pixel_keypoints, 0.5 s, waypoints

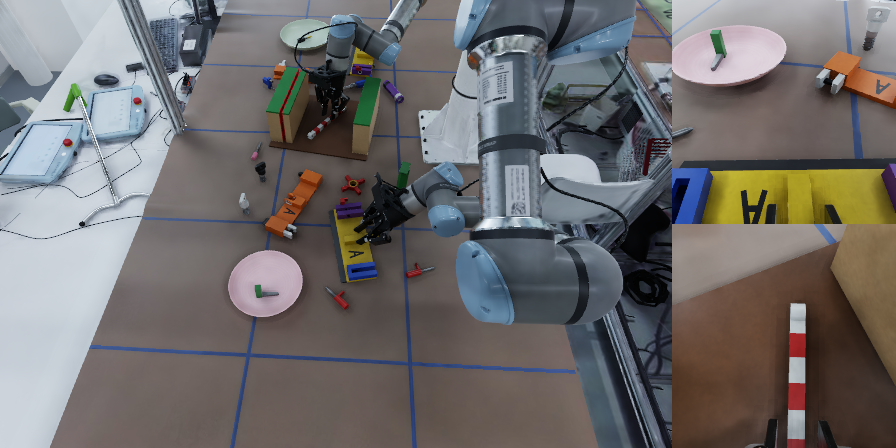R -26 -393 1486, -16 74 65, -80 -49 36, 34. L 69 32 1189, -70 50 52, -15 -81 57, 40. Camera 1026, 0 -58 -82

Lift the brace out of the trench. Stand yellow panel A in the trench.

R497295507497346508488338505 L552489508518506509522535505
